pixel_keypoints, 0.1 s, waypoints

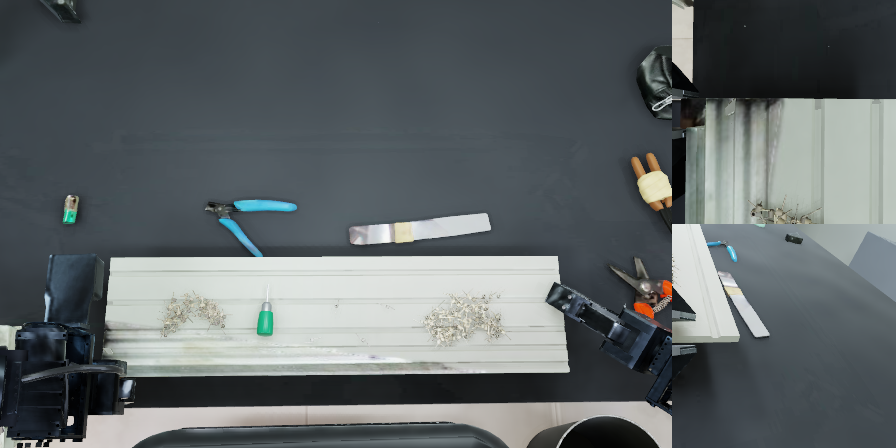R 276 91 813, -63 -41 66, 64 21 74, 19. L -261 195 777, -3 28 96, 100 -1 4, 22. Camera 863, 3 -29 -96

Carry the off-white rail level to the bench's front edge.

R806702538714623541719626524 L251756540292763533276763534
